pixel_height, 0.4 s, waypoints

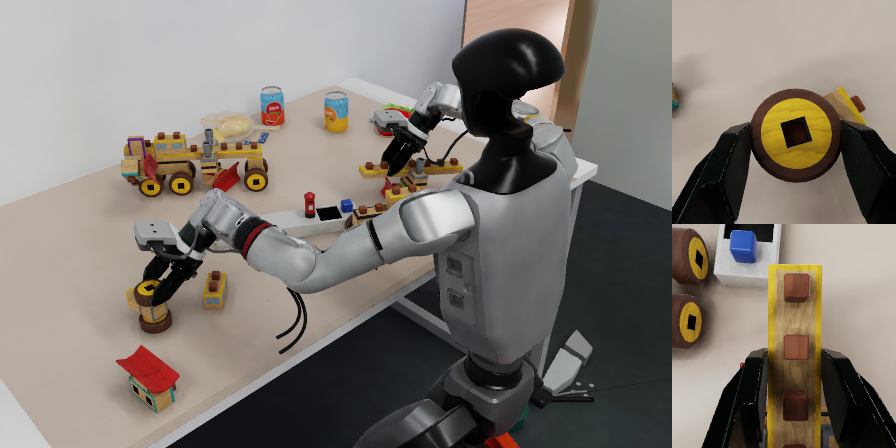R 101 668 1255, -56 81 -17, -31 -2 95, 31. L -298 681 869, -65 70 -29, -42 -1 91, 52. Camera 754, 0 54 84, 100 1 0

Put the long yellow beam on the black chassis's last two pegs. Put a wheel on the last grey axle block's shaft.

R388168085500500500486 L152293069500500499486
